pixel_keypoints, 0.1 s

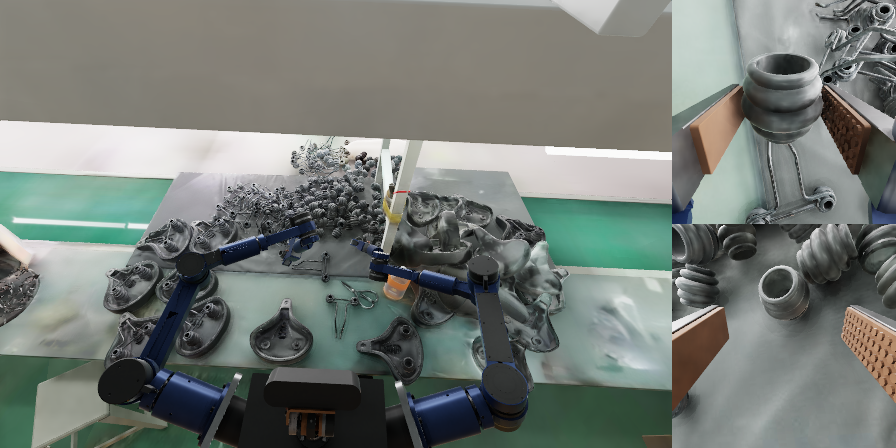R 125 102 1379, -13 -5 99, 92 36 14, 70. L -217 132 1230, -40 23 88, 21 -92 34, 49. Camera 1224, 3 -62 -79

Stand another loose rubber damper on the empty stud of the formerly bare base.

R531536500516525499535537501 L458554464448555456445563467
